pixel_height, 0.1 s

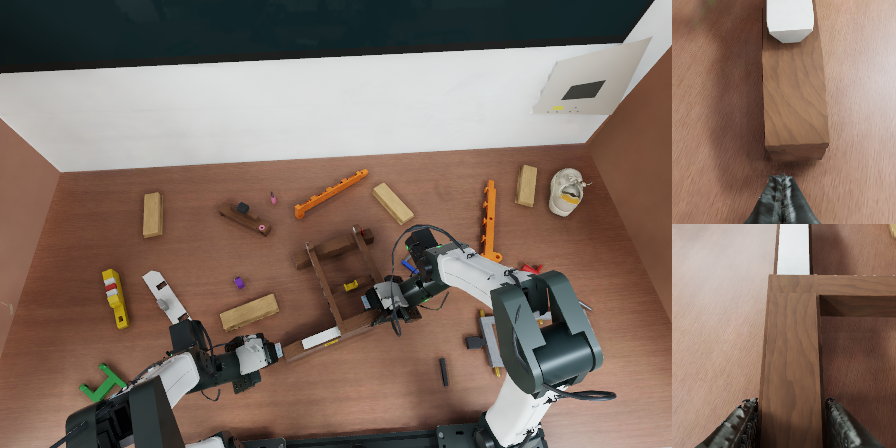R 77 798 207, -73 62 -29, -37 1 93, 28. L -145 834 128, 70 65 30, 34 6 -94, 0. Camera 865, -1 88 48, 100 1 0

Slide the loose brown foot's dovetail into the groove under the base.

R373315067500500500472 L285355031493497497500
